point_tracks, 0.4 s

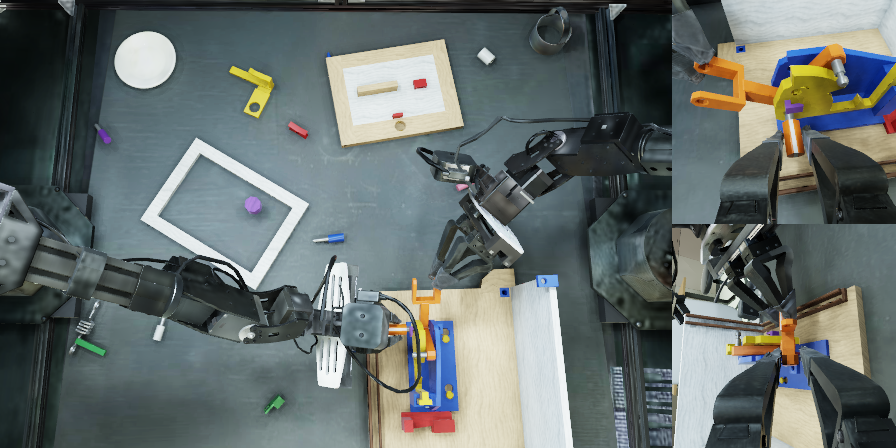R 133 70 737, -66 69 28, -2 -40 92, 13. L 76 141 762, 82 18 54, -7 97 -22, 13. Camera 857, 0 -20 -98
0: (507.4, 213.2, 0.703)
1: (440.7, 283.8, 0.722)
2: (436.1, 271.7, 0.752)
10: (317.6, 321.3, 0.697)
11: (392.1, 341.5, 0.758)
12: (393.3, 316.5, 0.765)

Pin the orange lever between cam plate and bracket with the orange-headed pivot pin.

0: (507.3, 213.2, 0.703)
1: (440.3, 282.7, 0.724)
2: (436.4, 272.7, 0.749)
10: (328.6, 320.9, 0.697)
11: (402.6, 336.0, 0.759)
12: (403.3, 320.9, 0.764)
